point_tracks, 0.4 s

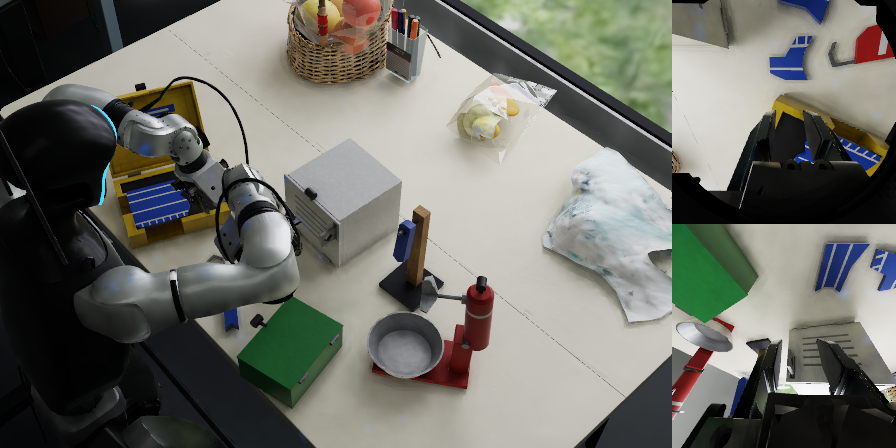R -71 29 1411, 34 49 80, -48 -64 60, 39. L -206 -35 1523, 24 62 75, -74 62 -27, 31. Camera 1200, 0 -65 -76
0: (259.5, 203.3, 1.315)
1: (299.3, 254.8, 1.393)
2: (282.2, 230.3, 1.428)
10: (189.0, 155.4, 1.433)
11: (203.1, 212.3, 1.517)
12: (226.4, 194.0, 1.530)

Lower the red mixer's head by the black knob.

0: (297.5, 204.2, 1.238)
1: (346.7, 260.4, 1.302)
2: (334.8, 233.7, 1.342)
10: (236.7, 176.0, 1.428)
11: (223.6, 236.7, 1.502)
12: (260.6, 213.0, 1.537)
